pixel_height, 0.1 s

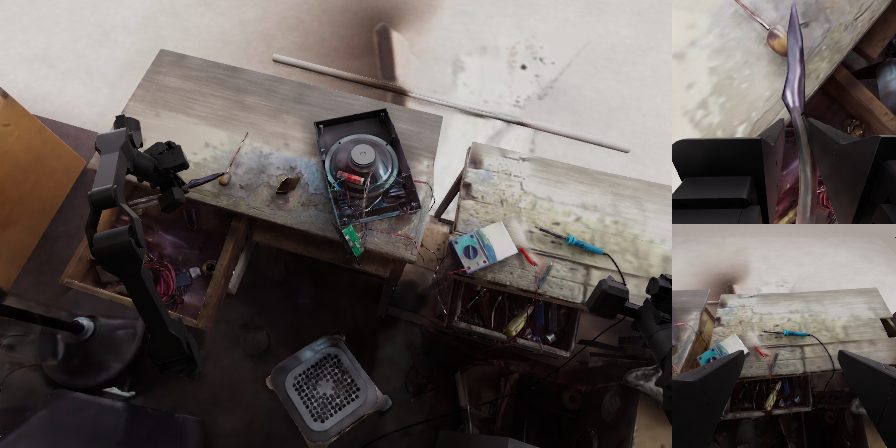R 535 762 211, 24 62 75, 95 1 -32, 86. L -394 995 546, 35 93 13, 41 -3 -91, 17. Camera 1062, 0 91 41, 100 0 0

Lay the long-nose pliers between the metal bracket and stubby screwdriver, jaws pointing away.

R636289300500500500500 L207174071500469500483
